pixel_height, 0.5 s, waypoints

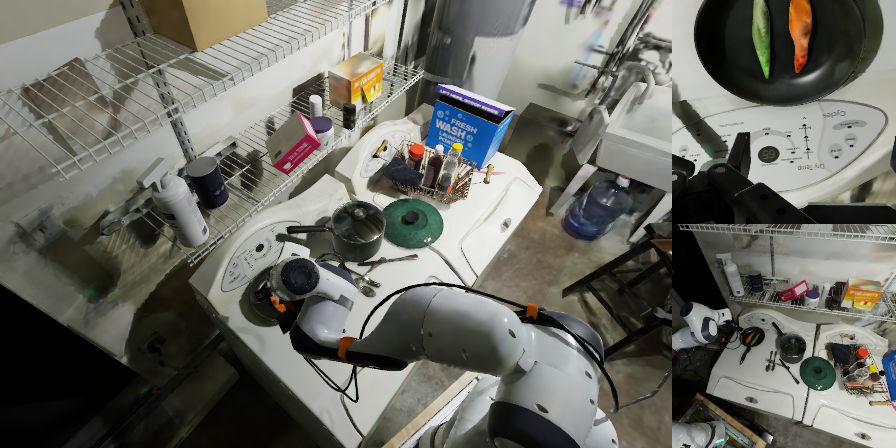R -163 846 462, -29 86 42, -82 0 -57, 84. Camera 1056, 0 78 62, 100 0 0

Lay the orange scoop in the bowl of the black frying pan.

R280290202496497497500
